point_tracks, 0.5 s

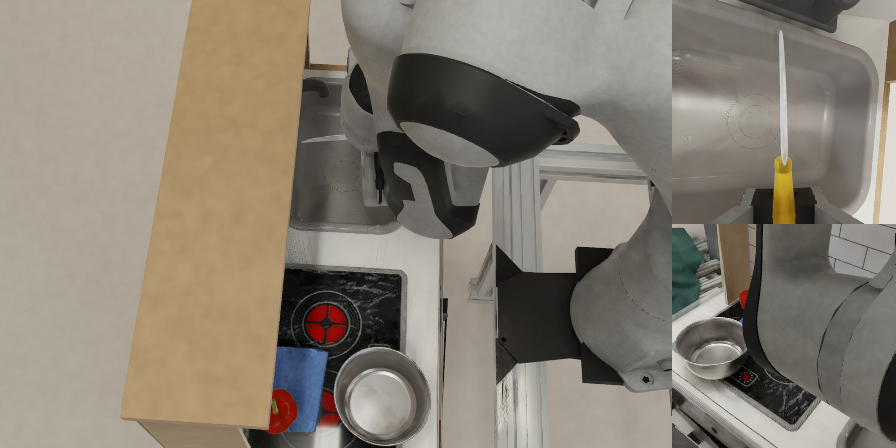R 50 -119 1133, 0 9 100, -4 -100 9, 11. Camera 1033, 0 -42 -91
0: (376.8, 117.0, 1.014)
1: (373.2, 147.2, 1.132)
2: (372.2, 124.9, 1.134)

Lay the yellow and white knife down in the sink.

0: (372.7, 122.8, 1.071)
1: (370.4, 143.0, 1.191)
2: (371.5, 125.3, 1.191)
